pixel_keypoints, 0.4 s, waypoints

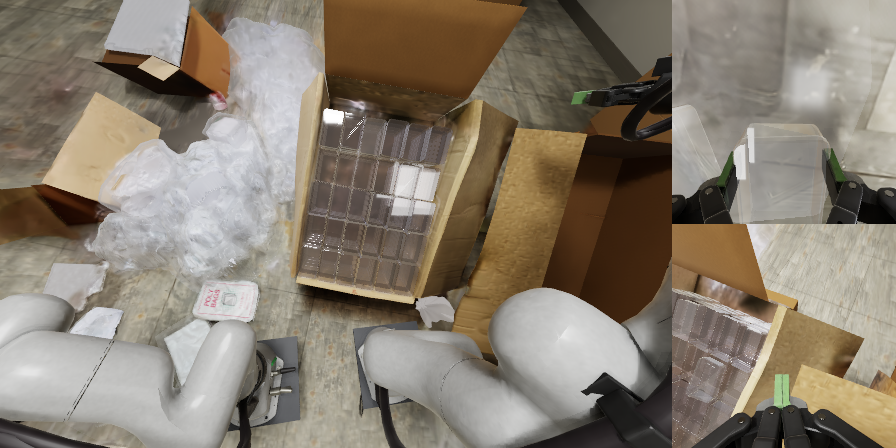R 529 -272 499, -29 -38 88, 94 -27 19, 0. L -802 574 872, -6 43 90, -6 -90 43, 74. Camera 1110, 6 -43 -90

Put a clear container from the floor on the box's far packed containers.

R829301500740313500747311500 L231742368270717377264746394
